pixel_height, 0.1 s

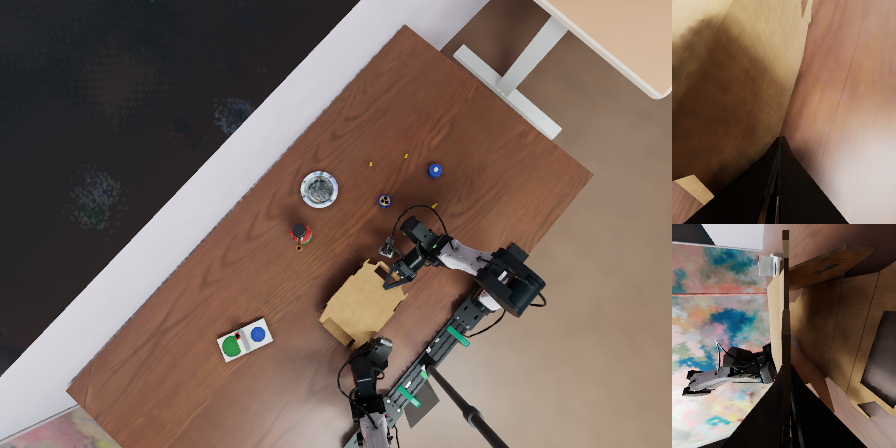R 138 1252 -9, -71 28 -64, 20 96 19, 3. L 92 1331 -177, 13 73 67, 88 23 -42, 0. Camera 1345, -1 99 13, 100 1 0

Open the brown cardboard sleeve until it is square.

R387285093500500500497 L370340017501500500500
